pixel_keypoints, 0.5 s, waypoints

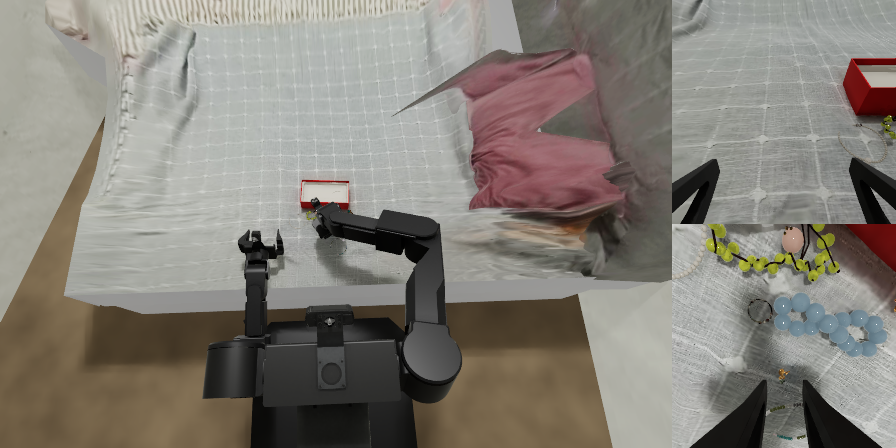R -26 30 1292, -3 38 93, 85 -48 22, 27. L -252 31 1238, -2 -74 67, 100 -1 2, 99. Camera 1235, 1 -38 -93

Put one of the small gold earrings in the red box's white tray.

R493496511488518512497511509 L423556500443514500412514501
